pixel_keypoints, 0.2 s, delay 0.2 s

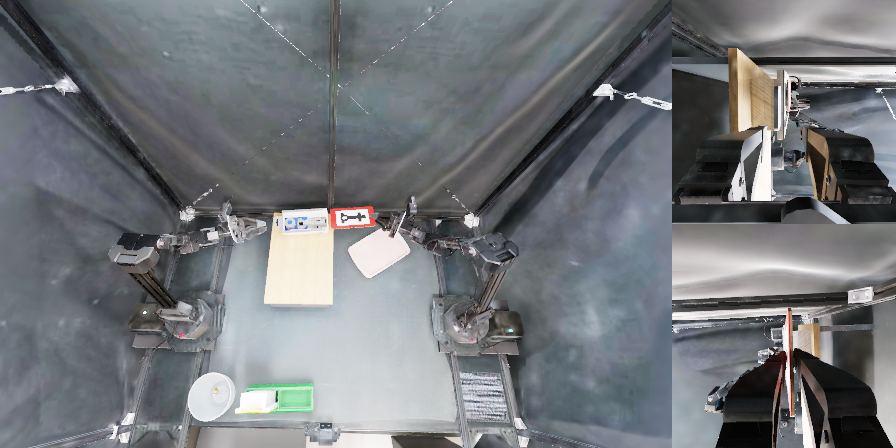R 135 -28 1123, -89 -41 20, -2 47 88, 3. L -261 8 1087, 96 -18 19, 9 -45 -89, 31. Camera 1135, 3 -44 -90

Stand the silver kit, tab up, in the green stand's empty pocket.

R566509500536487504536490496 L396516509429500512432507503
